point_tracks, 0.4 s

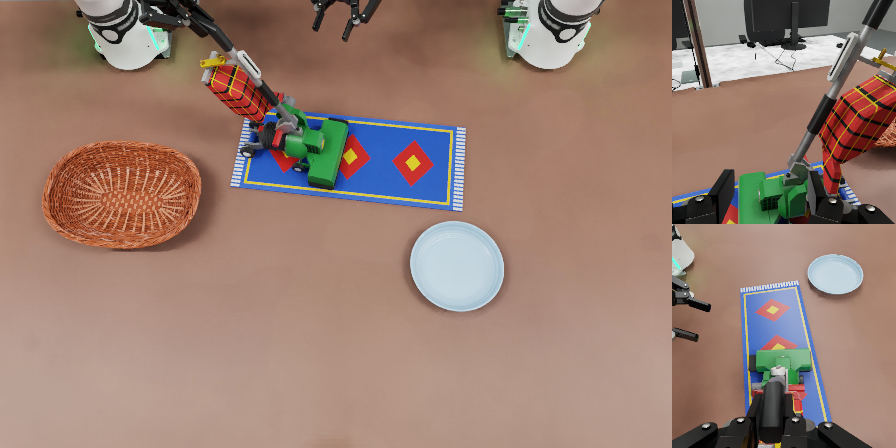R -220 -329 795, 60 40 69, -26 91 -31, 19. L -10 -379 950, -37 92 10, -91 -39 17, 59. Camera 1039, -2 -33 -94
0: (137.5, -32.7, 0.712)
1: (205.9, 14.5, 0.801)
2: (197.7, 33.2, 0.789)
10: (354.2, -28.7, 0.938)
11: (312.9, 24.5, 0.957)
12: (349.6, 37.4, 0.943)

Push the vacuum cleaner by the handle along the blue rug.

0: (127.0, -29.0, 0.731)
1: (196.5, 18.2, 0.811)
2: (192.6, 27.8, 0.805)
10: (354.3, -28.6, 0.938)
11: (312.8, 24.5, 0.957)
12: (349.7, 37.5, 0.943)
